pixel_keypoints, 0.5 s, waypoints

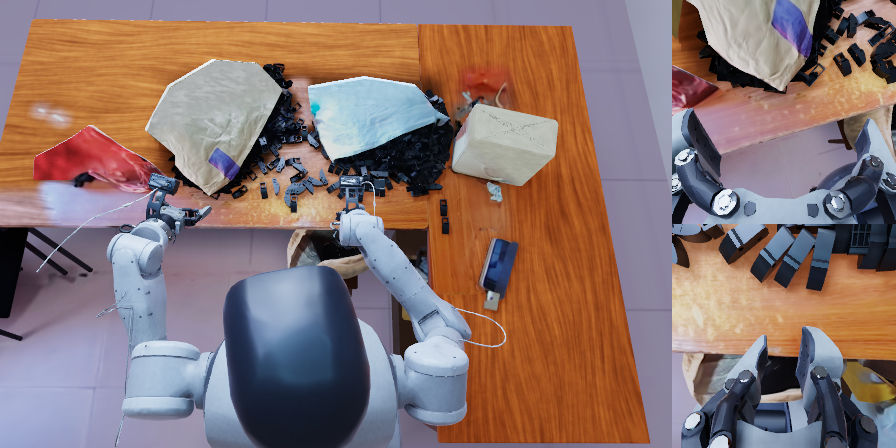R 44 -33 1342, -7 -22 97, 100 3 8, 27. L -397 -63 1209, 23 -54 81, 96 25 -11, 126. Camera 1323, 1 -30 -95

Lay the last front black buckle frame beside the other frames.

R456488508451477508463478507
